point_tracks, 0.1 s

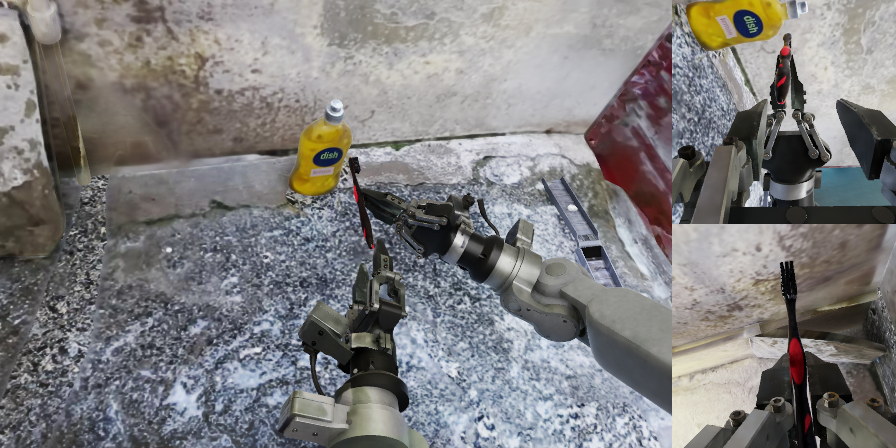R 40 -37 849, -89 -46 1, -31 61 73, 12. L 43 43 758, 3 -70 72, 39 -65 -65, 46. Camera 844, 21 -54 -81
0: (444.6, 236.8, 0.849)
1: (369.4, 188.6, 0.838)
2: (361.3, 203.8, 0.861)
10: (373.0, 342.2, 0.672)
11: (383.6, 242.0, 0.736)
12: (360.1, 275.6, 0.779)

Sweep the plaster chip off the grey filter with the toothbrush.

0: (444.2, 241.6, 0.849)
1: (368.5, 194.6, 0.843)
2: (363.1, 204.4, 0.857)
10: (374.6, 338.4, 0.679)
11: (385.2, 239.8, 0.744)
12: (361.9, 272.9, 0.786)
